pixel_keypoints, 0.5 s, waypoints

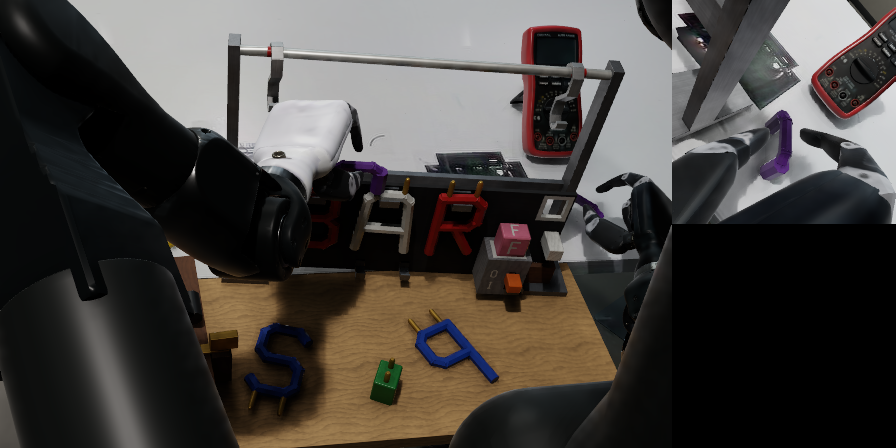R 321 -31 1026, -51 -26 82, 60 -79 13, 22, tips -5 90 168, -6 137 177, -16 96 119, -34 97 119, -51 98 109. L 23 -64 836, 39 23 89, 2 -97 24, 21, tips -14 96 169, -15 143 176, 1 103 122, 22 107 121, 38 110 118. Camera 719, 10 -71 -70

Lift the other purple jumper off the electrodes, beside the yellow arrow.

R836500500745485500765441500t500500500i500499500 L474356506524383506523448503t500500500i500500500
